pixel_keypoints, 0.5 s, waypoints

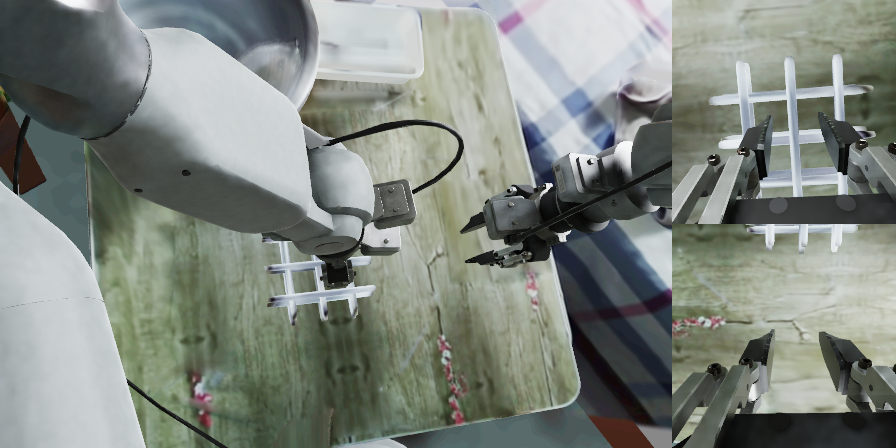R 174 28 824, -49 28 83, -15 -96 24, 40. L -2 50 853, 1 25 97, 15 96 -25, 38. Camera 848, 25 -28 -93

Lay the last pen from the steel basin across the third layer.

R701493500637569499627498500 L417508382434582397428507400
